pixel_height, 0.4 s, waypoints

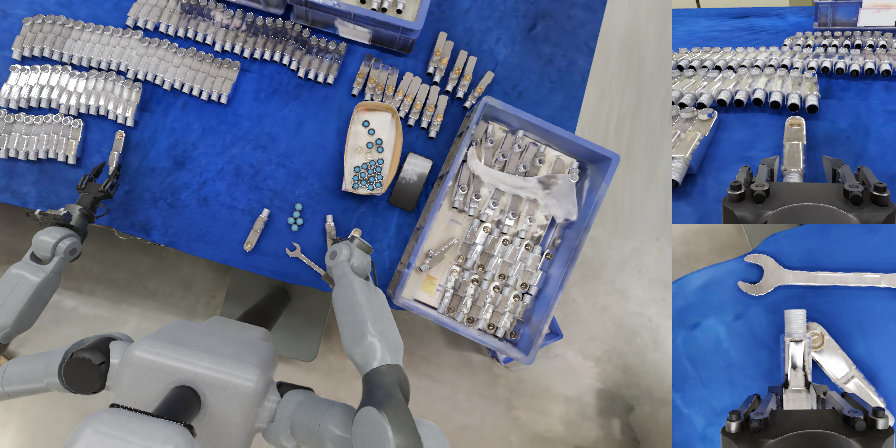R 36 1020 -32, 4 100 7, -83 -1 56, 28. L -696 1012 220, 11 48 87, 99 1 -13, 48. Camera 1053, 0 100 4, 100 0 0

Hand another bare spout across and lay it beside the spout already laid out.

R305223087507554493472 L150171101527500490508
